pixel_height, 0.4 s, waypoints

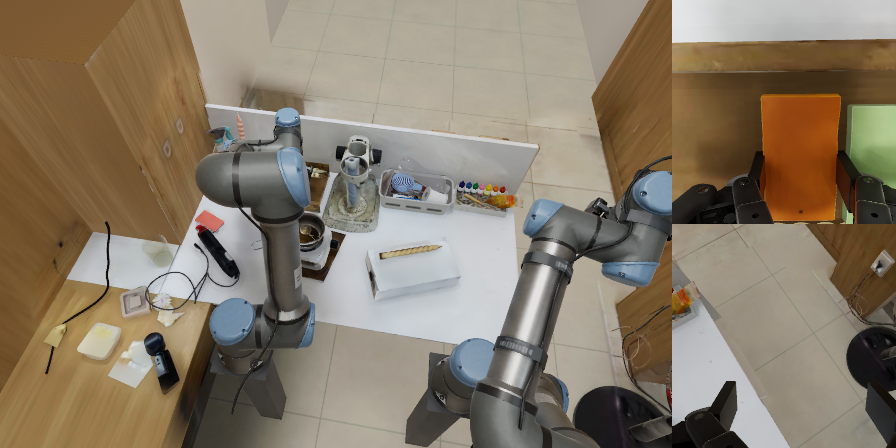R 642 850 567, 32 88 35, 73 0 -68, 88. L -143 1221 1011, 0 100 0, -98 0 18, 49. Camera 1265, 0 82 57, 100 0 0

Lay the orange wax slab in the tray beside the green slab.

R614230416500500500501 L292182044500500500460
